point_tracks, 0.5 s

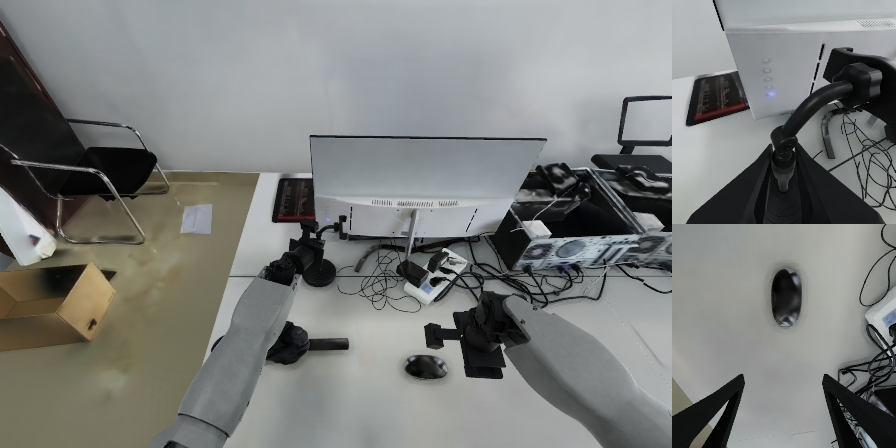R 285 277 649, 5 64 77, 7 -77 64, 81. L -50 55 897, 38 -33 86, 91 29 -29, 24. Base. Camera 811, 1 -72 -70
0: (486.4, 331.9, 0.557)
1: (473.2, 378.0, 0.616)
2: (463.2, 329.0, 0.681)
10: (299.6, 259.9, 0.793)
11: (325.7, 244.8, 0.890)
12: (312.7, 240.3, 0.903)
base: (0.000, 0.000, 0.000)

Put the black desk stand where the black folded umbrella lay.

0: (486.7, 331.1, 0.556)
1: (473.4, 377.2, 0.616)
2: (463.6, 328.1, 0.681)
10: (306.9, 258.7, 0.804)
11: (328.7, 241.4, 0.903)
12: (322.7, 239.4, 0.909)
base: (0.000, 0.000, 0.001)
